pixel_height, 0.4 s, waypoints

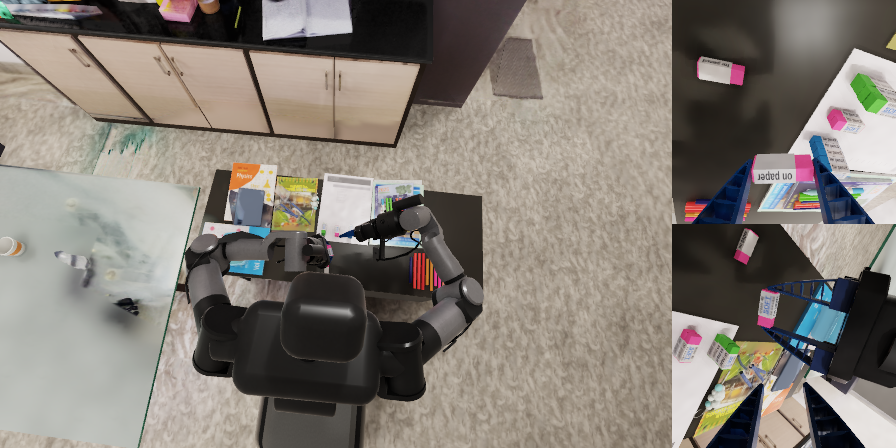R 42 1073 295, -77 63 -4, -55 -70 -45, 31. L -14 1155 252, 32 93 18, -26 -9 96, 44. Camera 1266, 1 95 30, 100 -1 0

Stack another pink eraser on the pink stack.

R338233192484505502499 L325237169522504469490
